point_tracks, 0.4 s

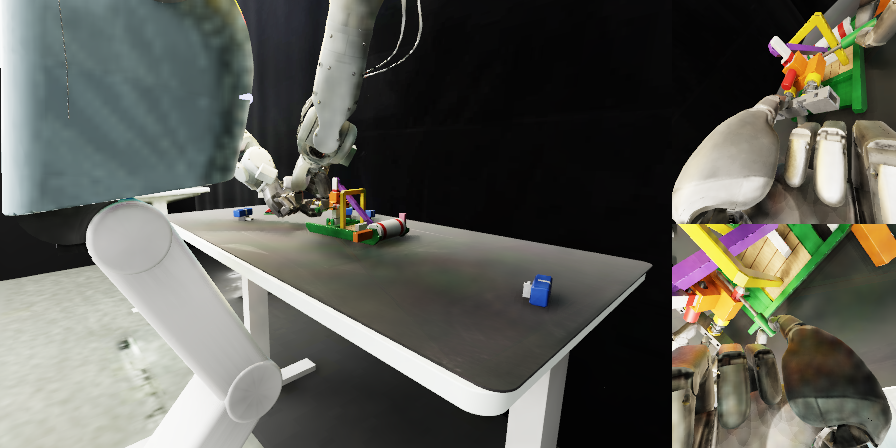R -41 -35 872, 35 75 56, 71 17 -68, 10, tips -33 -87 197, -30 -101 197, -18 -75 101, 2 -78 93, 20 -85 82. L -46 -61 990, 91 7 -41, 1 98 20, 21, tips -45 85 194, -44 114 195, -21 77 100, 0 79 94, 18 86 83. Camera 200, 0 -98 -19
0: (300.1, 169.7, 0.805)
1: (315.6, 209.1, 0.882)
2: (323.8, 210.9, 0.862)
3: (-0.033, -0.087, 0.197)
4: (-0.030, -0.101, 0.197)
5: (-0.018, -0.075, 0.101)
6: (0.002, -0.078, 0.093)
7: (0.020, -0.085, 0.082)
10: (284.0, 200.6, 1.040)
11: (320.0, 209.7, 0.994)
12: (319.7, 195.3, 0.986)
13: (-0.045, 0.085, 0.194)
14: (-0.044, 0.114, 0.195)
15: (-0.021, 0.077, 0.100)
16: (0.000, 0.079, 0.094)
17: (0.018, 0.086, 0.083)

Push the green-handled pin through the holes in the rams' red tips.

0: (302.2, 168.6, 0.806)
1: (317.9, 208.9, 0.879)
2: (323.5, 210.1, 0.866)
6: (0.002, -0.078, 0.094)
10: (283.9, 200.6, 1.040)
11: (319.9, 206.0, 0.992)
12: (319.7, 199.0, 0.988)
